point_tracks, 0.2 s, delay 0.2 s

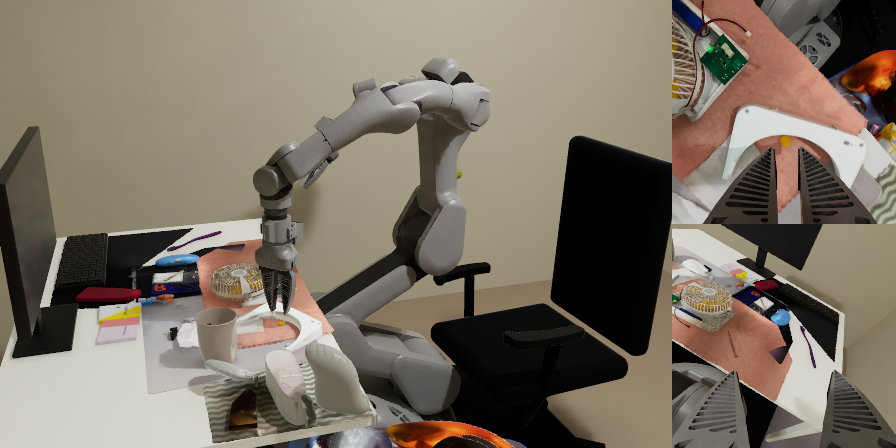R -134 -160 2168, -72 69 -5, -60 -58 55, 118. L -140 206 1661, 0 94 34, 89 16 -44, 29. Camera 820, 0 -94 -34
0: (321.4, 149.5, 2.174)
1: (306.9, 186.5, 2.130)
2: (283.0, 163.4, 2.206)
10: (278.2, 262.2, 1.619)
11: (288.2, 308.6, 1.650)
12: (271.4, 304.4, 1.671)

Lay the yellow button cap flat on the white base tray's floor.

10: (277.8, 263.2, 1.621)
11: (288.0, 309.4, 1.652)
12: (270.8, 305.3, 1.673)
